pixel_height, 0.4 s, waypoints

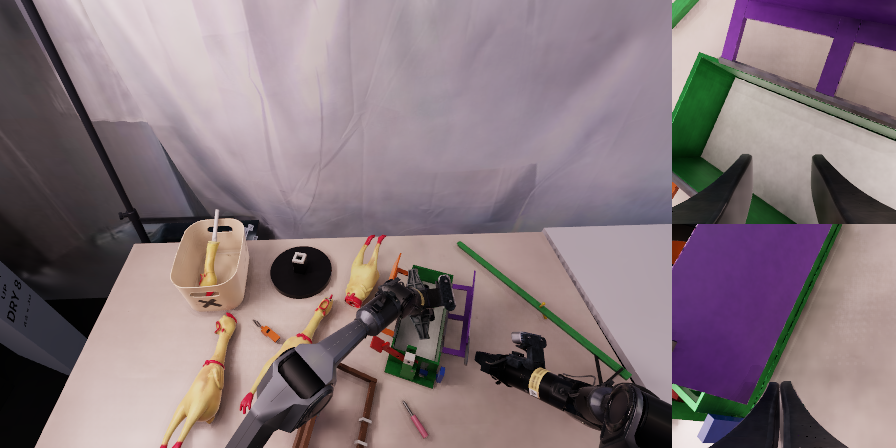R 324 804 350, -50 58 64, 83 54 14, 0. L 218 788 481, 47 78 40, 9 41 -91, 35. Camera 894, -1 71 70, 100 2 0

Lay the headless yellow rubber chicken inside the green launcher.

R494328121503515494500 L419278169497484473501
